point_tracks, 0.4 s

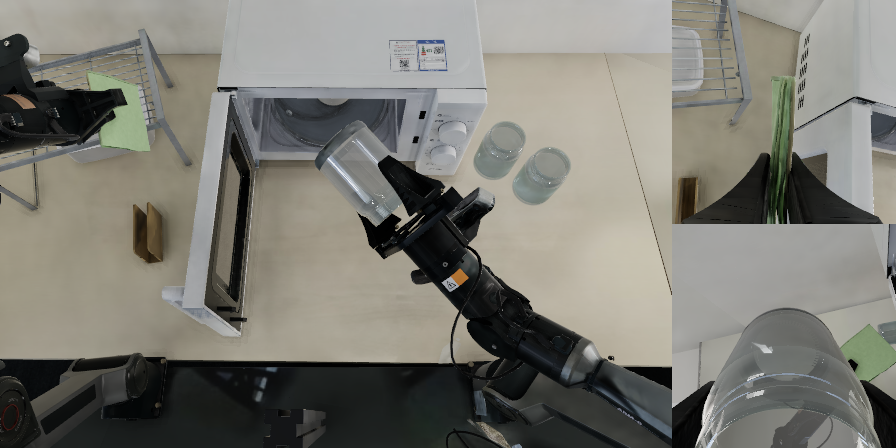R 48 -48 565, -67 -74 5, -37 39 84, 75. L -314 -149 624, 18 -30 94, 94 -23 -26, 7. Camera 866, -2 -38 -93
0: (443.2, 257.9, 0.559)
1: (394.0, 164.6, 0.525)
2: (359.4, 201.2, 0.605)
10: (29.3, 120.3, 0.511)
11: (109.5, 109.2, 0.620)
12: (92.9, 115.1, 0.627)

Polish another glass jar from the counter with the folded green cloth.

0: (443.1, 257.9, 0.559)
1: (385.5, 173.4, 0.542)
2: (366.1, 194.1, 0.588)
10: (44.3, 148.5, 0.559)
11: (110.7, 150.2, 0.676)
12: (98.3, 153.7, 0.678)
